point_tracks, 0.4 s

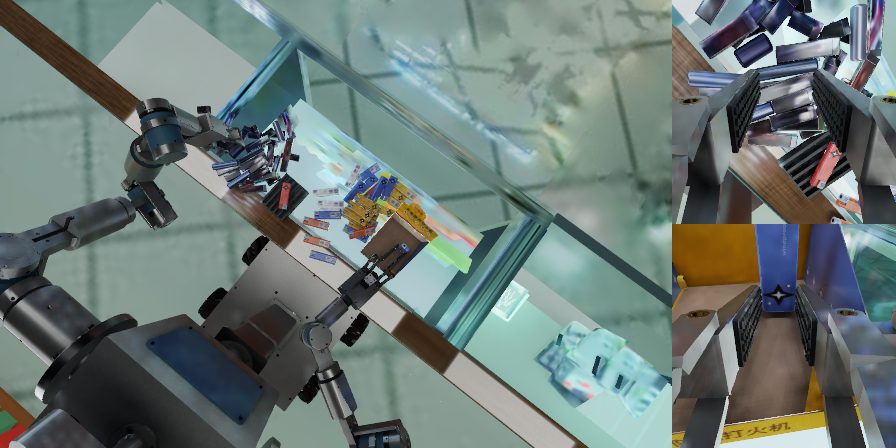R 188 85 1101, 72 -58 38, 66 75 -11, 24. L -286 -222 1014, 12 -4 99, 95 -27 -13, 38. Camera 1125, 0 -13 -99
0: (370.9, 277.4, 1.055)
1: (393.2, 246.8, 1.104)
2: (403.0, 257.8, 1.099)
10: (213.6, 135.8, 0.895)
11: (242.9, 141.2, 1.010)
12: (223.8, 147.5, 1.018)

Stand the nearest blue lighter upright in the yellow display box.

0: (371.0, 277.1, 1.054)
1: (391.7, 244.6, 1.103)
2: (404.9, 259.3, 1.096)
10: (213.6, 135.9, 0.895)
11: (243.2, 141.1, 1.010)
12: (223.5, 147.7, 1.018)
